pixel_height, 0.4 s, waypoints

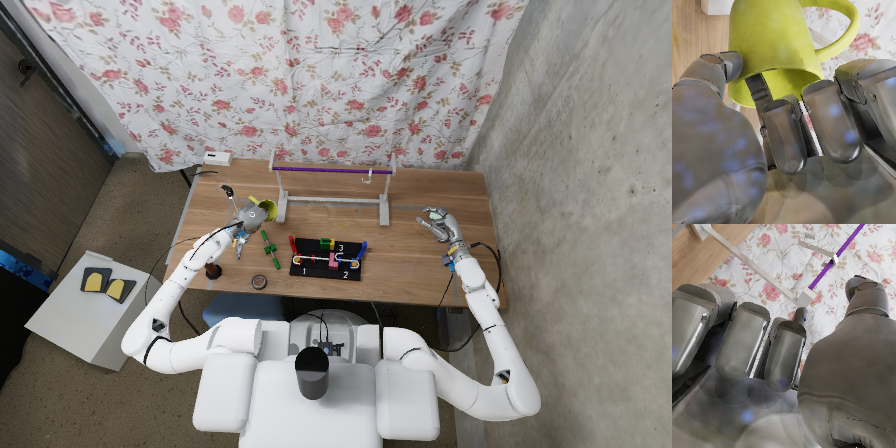R 307 1072 667, -84 28 46, -53 -30 -79, 43, tips -65 -135 237, -61 -188 238, -29 -143 139, -8 -144 135, 11 -149 126. L -289 1206 732, -11 84 53, 48 -42 77, 2, tips -57 160 215, -57 171 217, -33 154 124, -12 156 120, 8 162 113. Camera 1420, 0 86 51, 100 0 0

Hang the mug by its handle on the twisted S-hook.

R422216348500500500502t500500500i500501500r500500500 L295212213528539526498i500500500
